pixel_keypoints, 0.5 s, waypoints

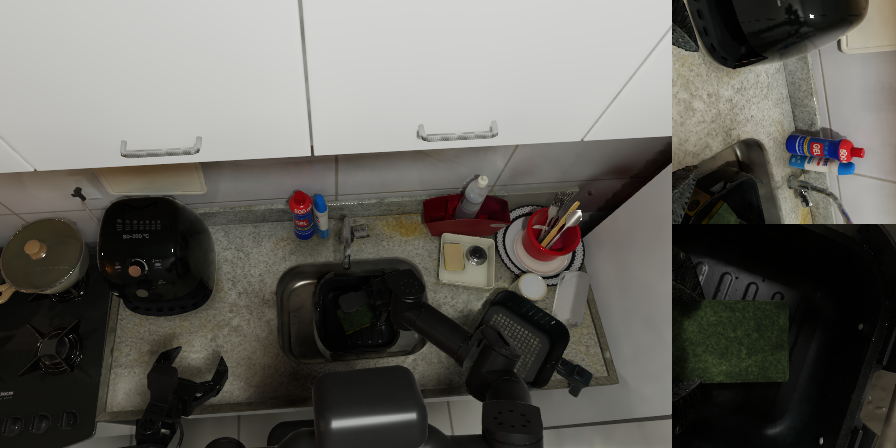R 94 269 1491, -17 46 87, -37 -85 37, 65. L -302 284 1125, 18 -49 85, 97 21 -9, 95. Camera 1377, 0 -42 -91

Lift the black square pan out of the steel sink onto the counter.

R545611480537646482528612479 L346745500393694501346677501
